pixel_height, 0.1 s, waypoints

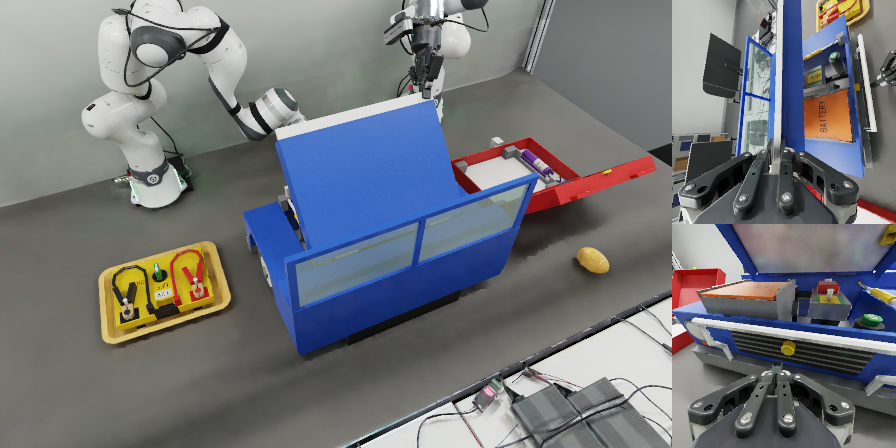R -8 943 1106, 57 49 -66, -76 2 -65, 0. L 222 610 1054, -2 70 -71, -35 66 67, 12. Camera 1077, 0 71 70, 100 0 0

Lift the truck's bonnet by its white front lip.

R325174156496502499500 L440090506508503507488
